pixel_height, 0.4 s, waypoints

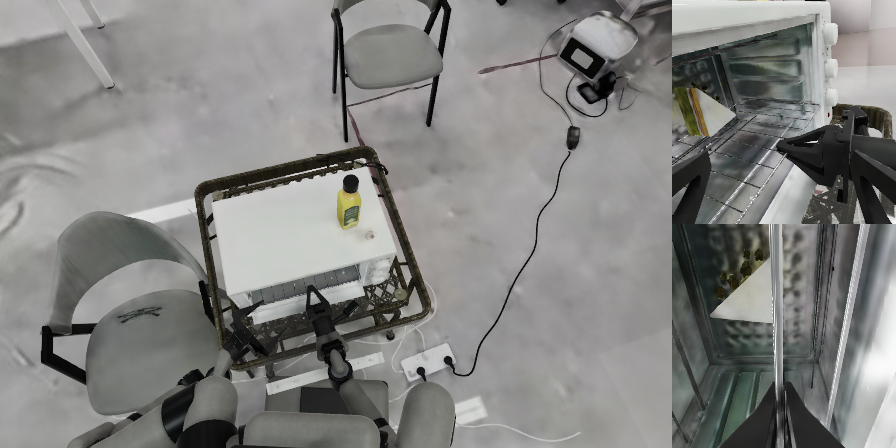R -65 1177 328, -34 -1 94, -2 100 1, 5. L -160 1091 231, 74 0 67, 67 15 -73, 89. Camera 1296, 0 91 41, 100 0 0

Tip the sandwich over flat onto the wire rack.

R313297122500499499495 L272317204499500499501
